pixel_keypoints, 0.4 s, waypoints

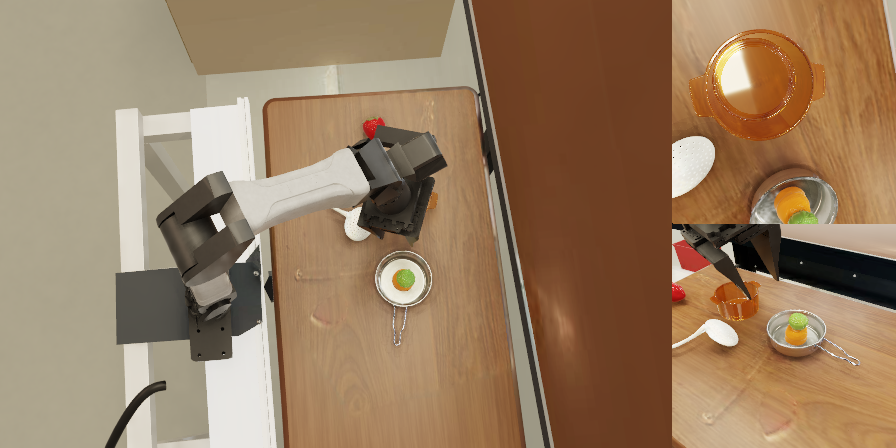R 98 23 1229, 28 25 93, 92 21 -33, 49. Camera 1298, 0 -23 -97

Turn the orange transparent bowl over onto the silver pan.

R481426531521466509548466489
